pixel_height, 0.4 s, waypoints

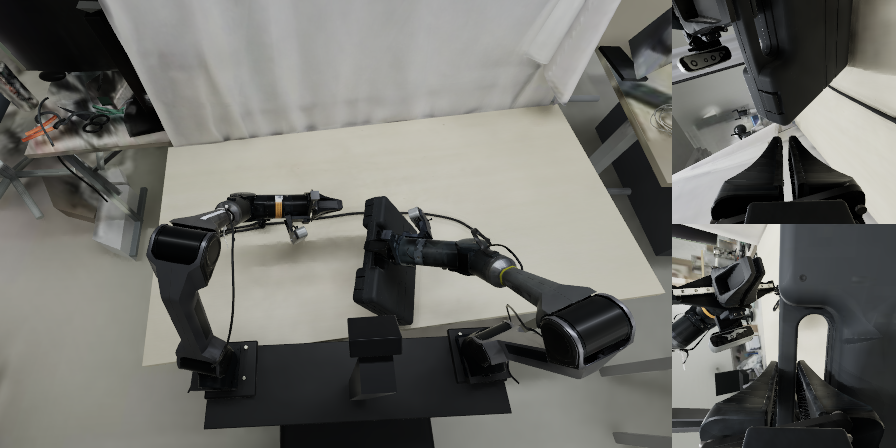R 76 763 328, -84 45 29, 46 89 -5, 15. L -8 762 439, 96 22 15, -25 95 20, 6. Camera 956, -1 89 45, 100 1 0

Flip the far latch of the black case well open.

R374253176501497494485 L337215169498506505499
